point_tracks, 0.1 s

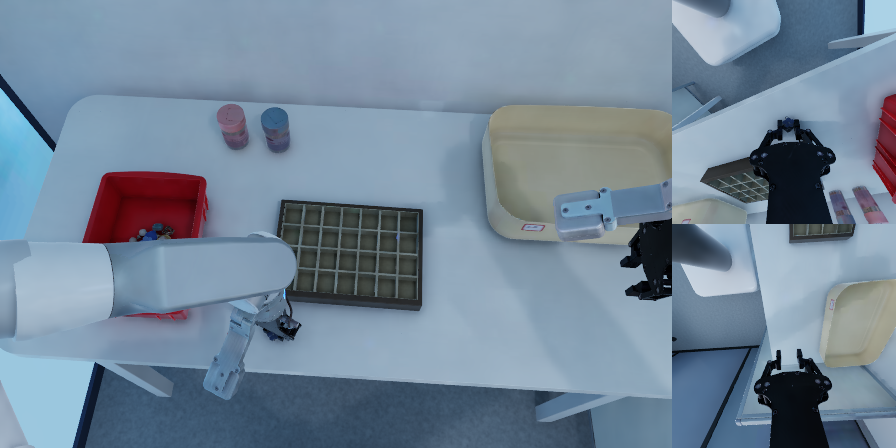R 353 59 634, 0 45 89, 7 -89 45, 29. L -98 170 865, -1 45 89, -90 -39 19, 19. Camera 862, 0 -45 -89
0: (697.5, 229.2, 0.527)
1: (640.7, 294.2, 0.623)
2: (633.2, 255.1, 0.645)
10: (267.0, 306.5, 0.758)
11: (264.2, 324.8, 0.869)
12: (285.8, 335.4, 0.862)

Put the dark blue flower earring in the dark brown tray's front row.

0: (697.2, 229.1, 0.527)
1: (640.7, 294.5, 0.623)
2: (633.0, 254.9, 0.645)
10: (266.7, 305.0, 0.754)
11: (265.5, 324.3, 0.865)
12: (284.2, 333.5, 0.858)
